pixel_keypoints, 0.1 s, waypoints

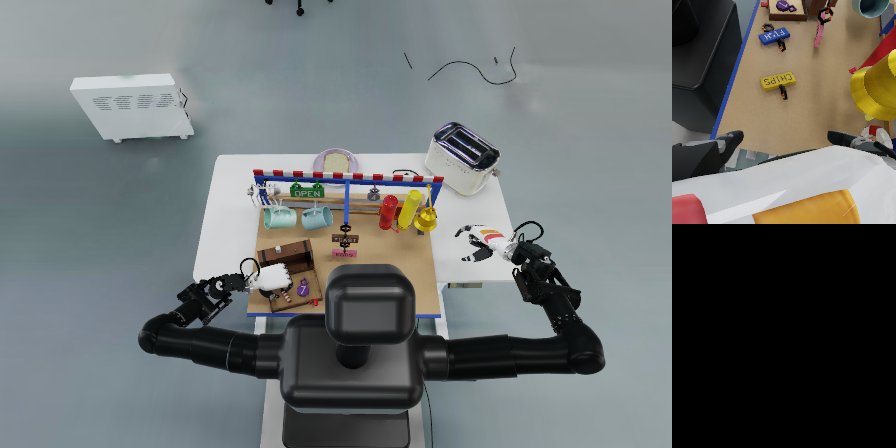R 389 73 1164, -71 38 59, -15 -91 40, 70, tips -46 103 190, -50 195 197, -51 123 149, -71 125 142, -93 128 136. L -189 244 1302, 23 72 66, 81 -51 28, 24, tips -1 137 170, 5 187 183, 17 140 131, 32 150 122, 53 158 115. Camera 1299, 0 -51 -86

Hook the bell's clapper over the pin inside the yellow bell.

R660514500627557498619513502t500501500i500499500 L435571502453598504439610501t500501500i500499500l500500500
